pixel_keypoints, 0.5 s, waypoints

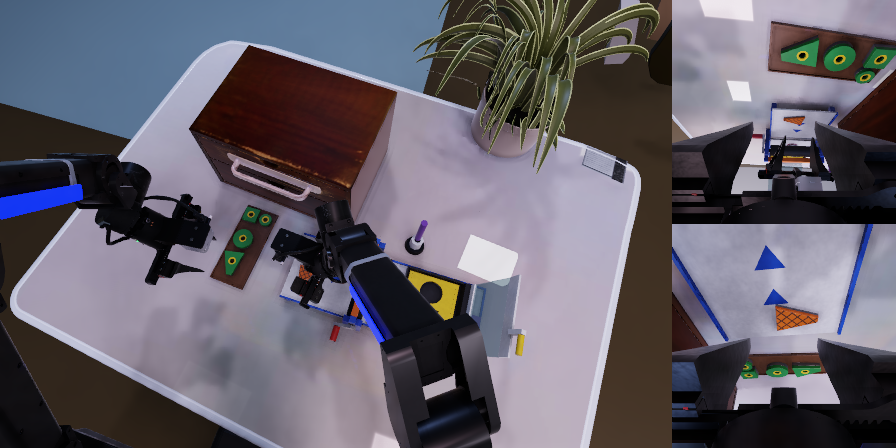R -53 89 750, -39 19 90, -41 84 -35, 64. L -254 57 699, 53 44 72, 22 -90 38, 64. Camera 803, -2 -39 -92

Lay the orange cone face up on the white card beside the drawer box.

R496558504484538505464596502 L312504500376512502360577498
